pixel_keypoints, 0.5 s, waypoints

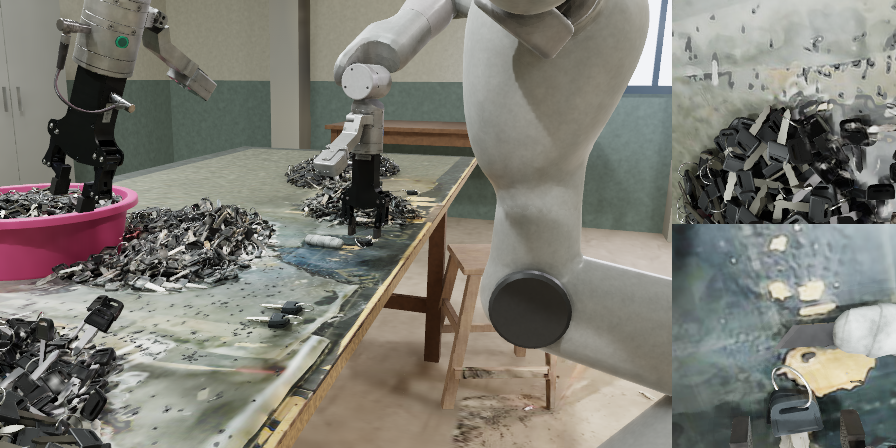R 51 6 1124, -1 97 22, -88 -12 46, 43. L -278 -37 664, -36 87 34, 79 47 -38, 36. Camera 294, 1 -97 -23

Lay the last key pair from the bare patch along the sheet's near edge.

R530423504546524503512517505 L266289500258467499223430501
